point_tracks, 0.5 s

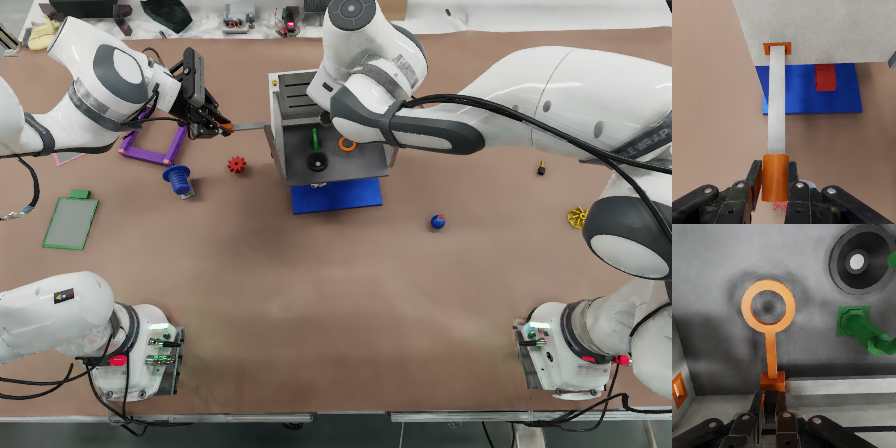R 19 -278 844, 0 8 100, -99 10 -1, 12. L -276 -238 859, 49 23 84, 12 94 -32, 22. Camera 935, -1 -35 -94
0: (345.5, 86.1, 0.725)
1: (350.4, 109.1, 0.845)
2: (337.5, 110.4, 0.844)
10: (182.7, 102.7, 0.758)
11: (224.5, 135.3, 0.852)
12: (224.3, 120.9, 0.866)

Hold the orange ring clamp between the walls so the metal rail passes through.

0: (345.5, 86.0, 0.725)
1: (348.1, 109.3, 0.845)
2: (339.7, 110.1, 0.845)
10: (193.1, 101.0, 0.758)
11: (233.9, 130.4, 0.855)
12: (233.7, 123.7, 0.862)
